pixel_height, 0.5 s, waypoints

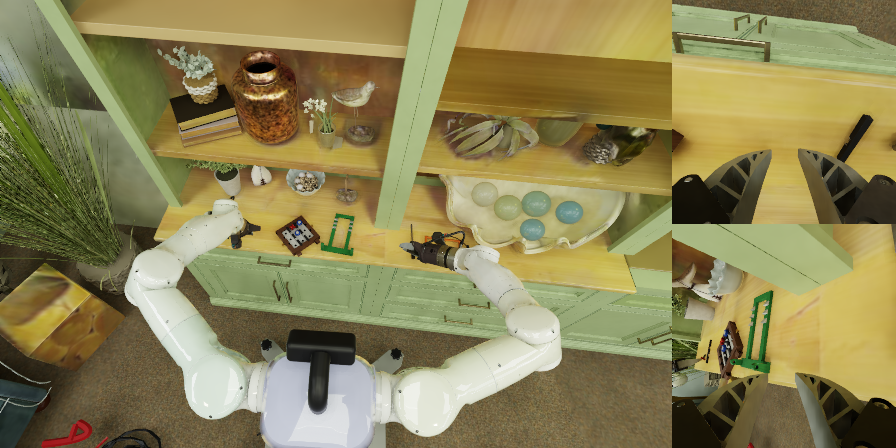R 251 1113 612, -67 54 51, 62 79 -1, 20. L -338 1166 706, 0 93 37, -100 -1 2, 20. Camera 1222, 1 84 54, 100 -1 0

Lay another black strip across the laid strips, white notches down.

R404248109500500500501 L225230054497524499501
